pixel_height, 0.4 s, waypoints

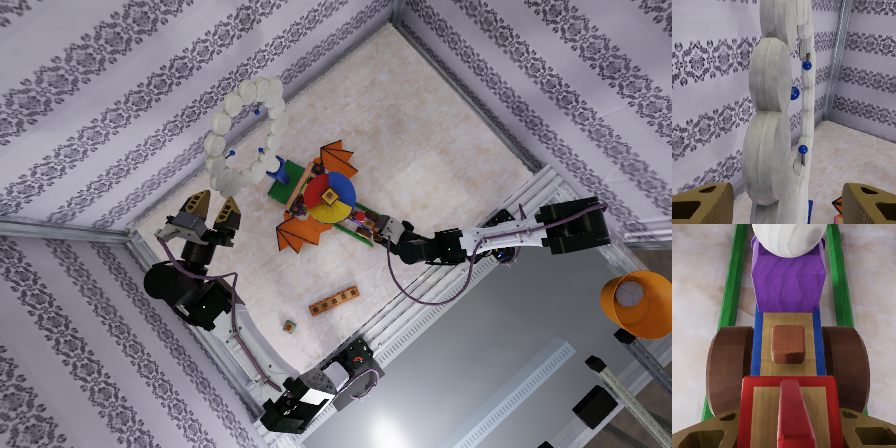R 122 897 81, -70 62 37, 46 -1 89, 31. L -247 592 117, 30 1 95, 95 -8 -30, 47. Camera 950, -1 99 11, 100 1 0

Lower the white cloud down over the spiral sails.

R379229051501501499469 L220190346497498496501
